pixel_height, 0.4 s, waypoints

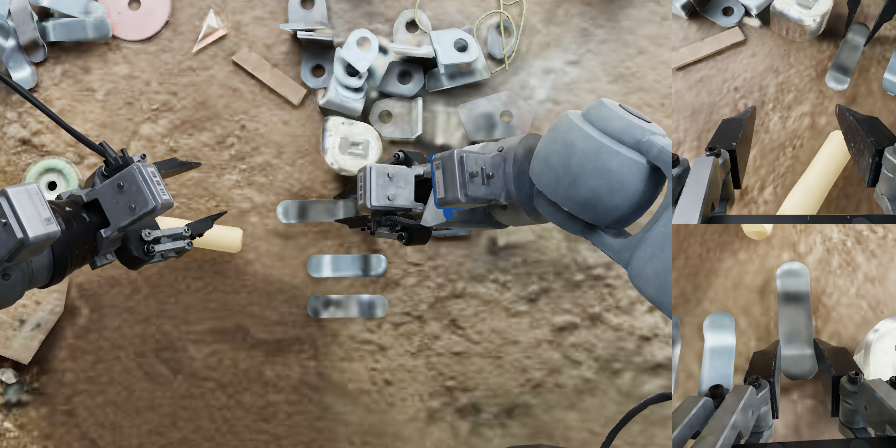R 15 736 65, -64 77 -3, -4 1 100, 24. L -121 669 76, 59 75 32, 48 0 -88, 53. Camera 767, 1 100 7, 100 -1 0

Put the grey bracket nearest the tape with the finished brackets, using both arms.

R315184090500469500476 L206191098500500500499
